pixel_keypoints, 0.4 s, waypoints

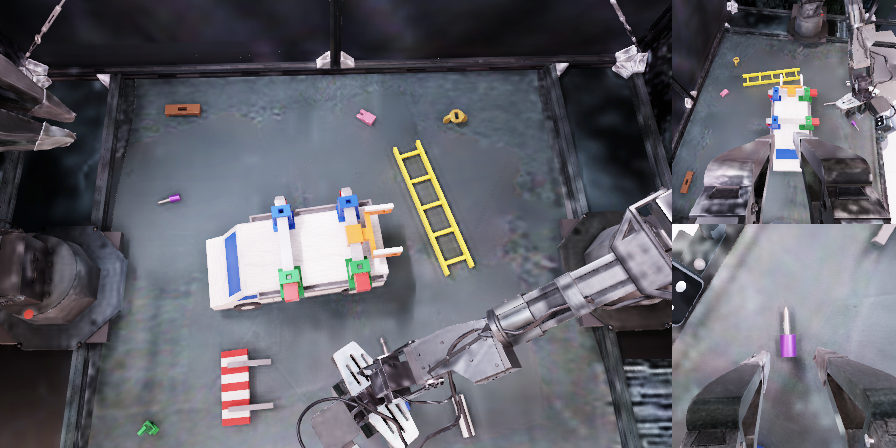R 18 284 738, -43 55 71, -57 -78 26, 31. L -225 -82 397, 74 11 66, 16 93 -34, 15. Camera 822, 1 -34 -94

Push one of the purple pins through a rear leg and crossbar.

R548745520518801520501761518 L089282501226374504228326500
